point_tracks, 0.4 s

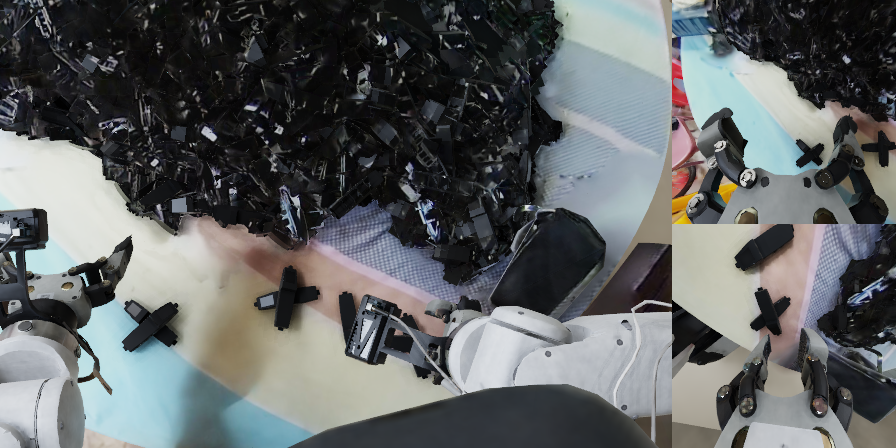R 123 130 902, -16 1 99, 31 -95 6, 38. L -297 25 849, -9 -62 78, 99 -10 3, 120. Camera 968, 0 -26 -97
0: (473.5, 350.0, 0.783)
1: (432.2, 357.6, 0.900)
2: (447.0, 310.7, 0.903)
10: (47.1, 324.0, 0.755)
11: (132.6, 240.2, 0.851)
12: (6.3, 253.0, 0.847)

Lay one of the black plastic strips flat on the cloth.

0: (467.5, 358.0, 0.787)
1: (433.3, 365.1, 0.906)
2: (442.8, 317.4, 0.907)
